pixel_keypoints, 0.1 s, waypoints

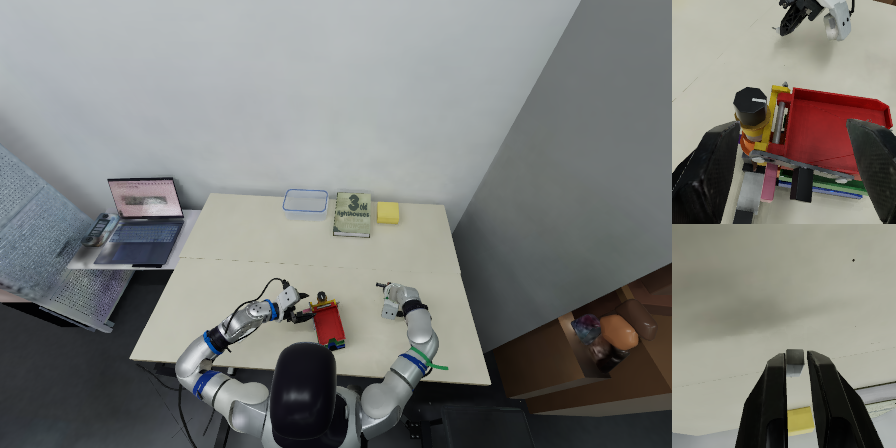R 192 247 1037, -2 15 99, -98 -20 1, 9. L -83 253 865, 82 2 57, 39 70 -59, 59. Camera 1021, -2 -62 -79

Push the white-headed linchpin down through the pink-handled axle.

R557604471547601474543598472 L435631499477640495467602500
